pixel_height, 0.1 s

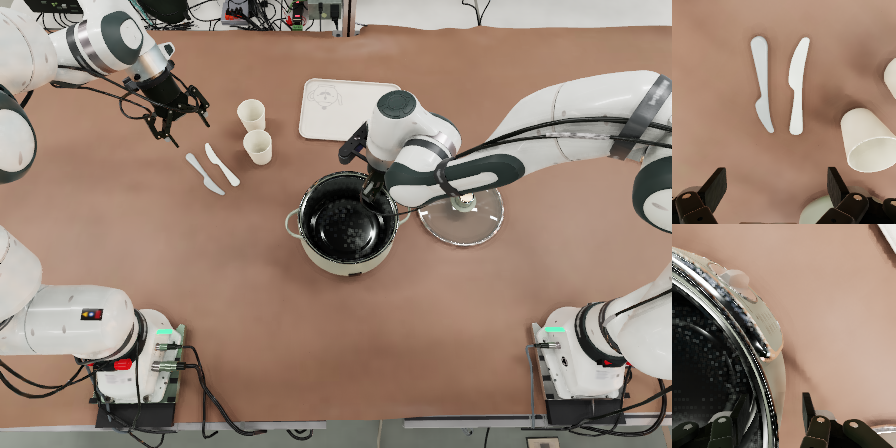R 118 947 457, 0 100 -1, 63 1 78, 50. L -352 872 570, 30 89 -34, 76 -1 65, 89. Camera 1033, 1 93 36, 100 -1 0

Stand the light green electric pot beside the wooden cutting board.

R374191079501500500499 L193137161500500500501
